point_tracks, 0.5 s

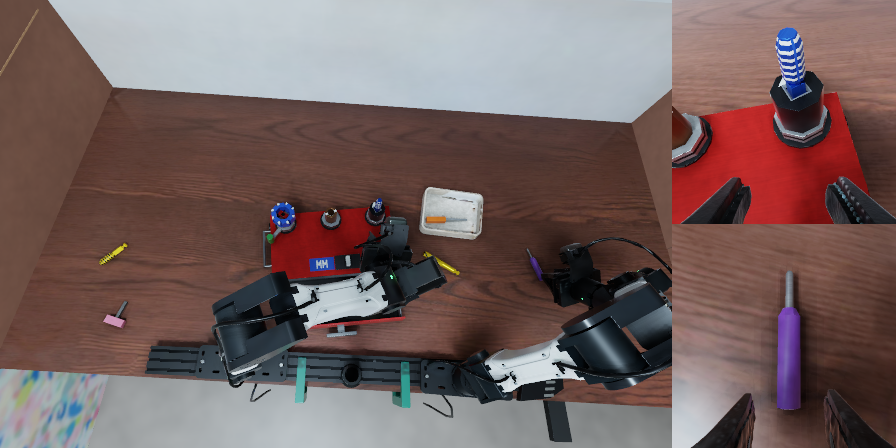R 529 126 910, -18 -20 96, 96 -25 12, 33. L 99 30 852, -6 -58 81, 99 7 12, 32. Camera 931, 1 -38 -92
0: (592.9, 294.0, 0.795)
1: (542.0, 278.2, 0.907)
2: (561.2, 272.5, 0.914)
10: (388.0, 272.9, 0.755)
11: (390.0, 237.8, 0.856)
12: (367.9, 236.3, 0.849)

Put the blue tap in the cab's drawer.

0: (593.0, 293.9, 0.795)
1: (542.2, 278.2, 0.907)
2: (561.0, 272.5, 0.914)
10: (416.2, 255.9, 0.759)
11: (402.1, 214.1, 0.844)
12: (381.2, 222.0, 0.839)
